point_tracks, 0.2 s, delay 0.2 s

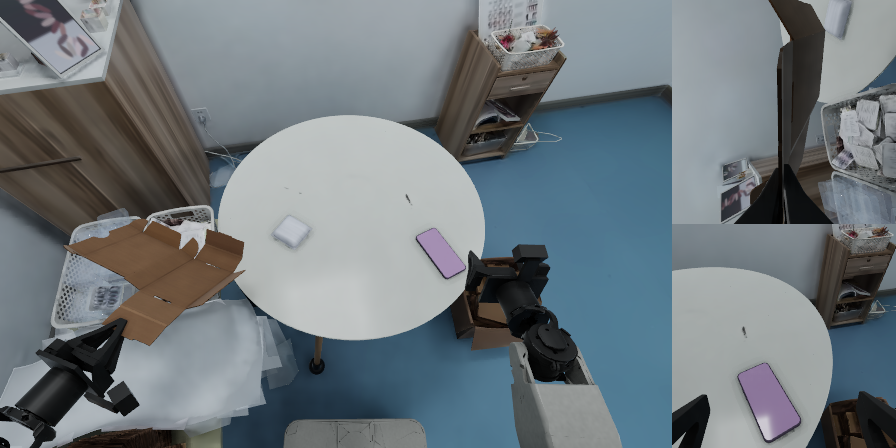R 317 65 661, 2 -61 79, 100 2 -2, 89. L -355 168 545, 31 -60 73, -10 75 66, 2. Base. Camera 834, 0 -52 -85
0: (519.8, 305.4, 0.566)
1: (467.3, 256.3, 0.662)
2: (522.5, 257.3, 0.660)
10: (51.0, 398.7, 0.457)
11: (122.0, 329.9, 0.552)
12: (117.5, 322.6, 0.538)
base: (0.000, 0.000, 0.000)

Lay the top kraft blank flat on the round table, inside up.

0: (519.7, 305.4, 0.566)
1: (467.3, 256.3, 0.662)
2: (522.5, 257.3, 0.660)
10: (68.3, 388.9, 0.472)
11: (138.0, 325.0, 0.565)
12: (134.7, 318.5, 0.552)
